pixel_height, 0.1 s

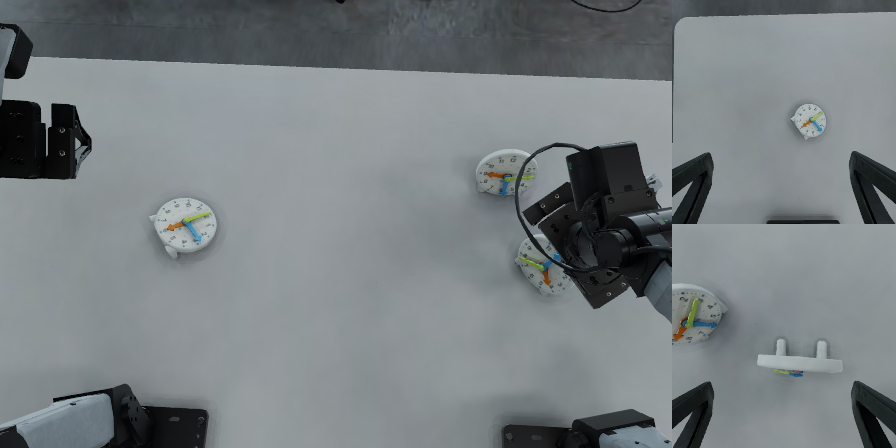R 306 678 227, 13 94 31, 56 19 -80, 98. L -311 477 273, 1 89 46, 100 1 -5, 98. Camera 798, 0 93 36, 100 0 0

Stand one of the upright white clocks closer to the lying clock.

R559254091486500498500
